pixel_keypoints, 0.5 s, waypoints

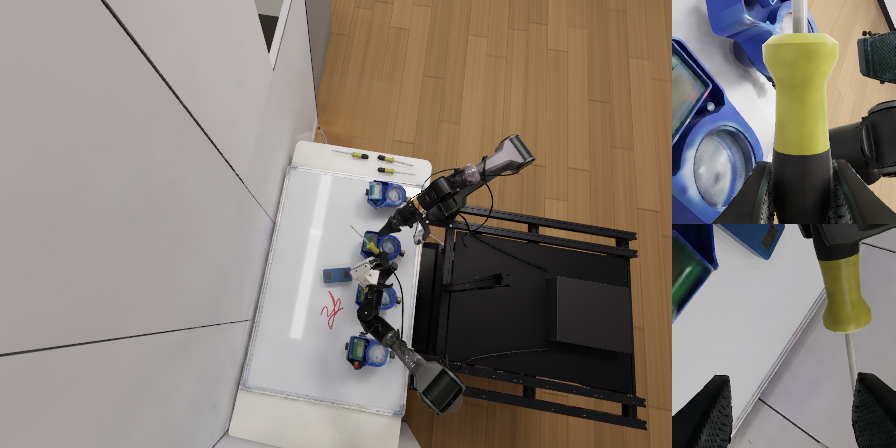R 164 20 1052, -66 53 52, -44 29 -85, 46. L 152 107 1068, 27 -73 63, 54 -42 -73, 20. Camera 1288, 0 -24 -97

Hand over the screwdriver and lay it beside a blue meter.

R576452526556475542541470554 L535655472537606500533610483
